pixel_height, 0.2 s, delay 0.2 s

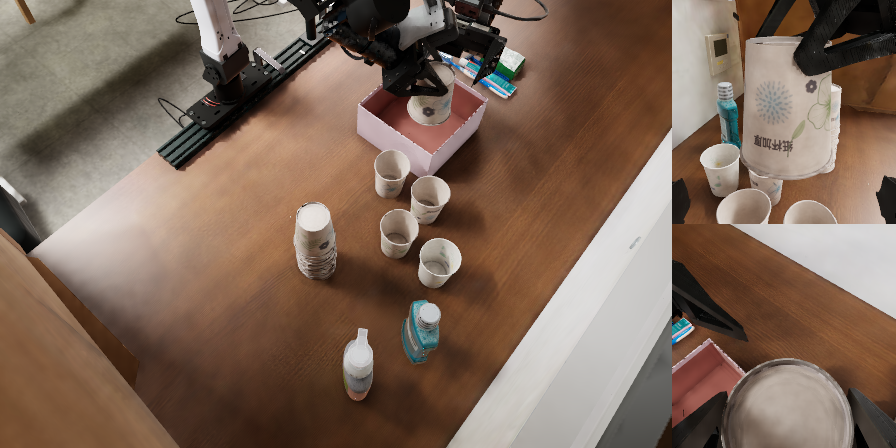R 155 569 548, 80 59 1, 0 0 -100, 54. L 193 621 616, -45 1 -89, -89 -2 45, 91. Camera 871, 0 89 46, 100 0 0

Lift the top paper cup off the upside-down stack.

R448058301500496500494 L450068250500500500501
